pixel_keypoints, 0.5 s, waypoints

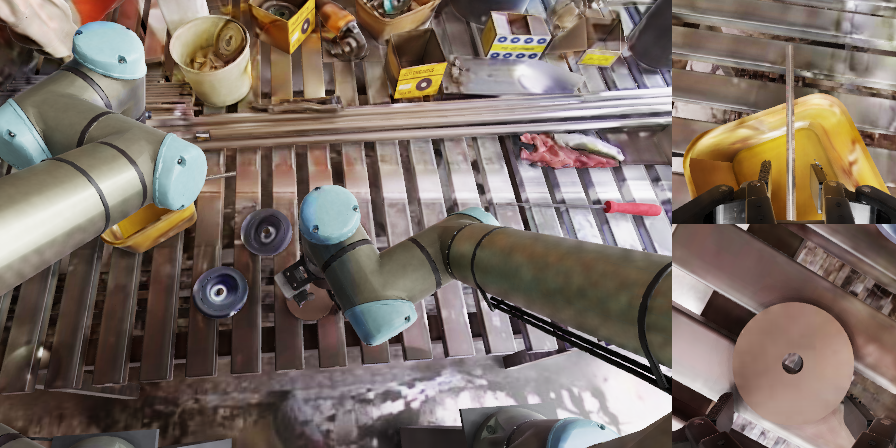R -16 120 798, -3 42 91, -56 -76 34, 88. L -378 -61 749, -37 46 81, -22 -89 40, 35. Camera 776, 3 -42 -91

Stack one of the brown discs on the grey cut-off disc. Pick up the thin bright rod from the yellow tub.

R493565506508632505476562505 L284387500287431499288466502
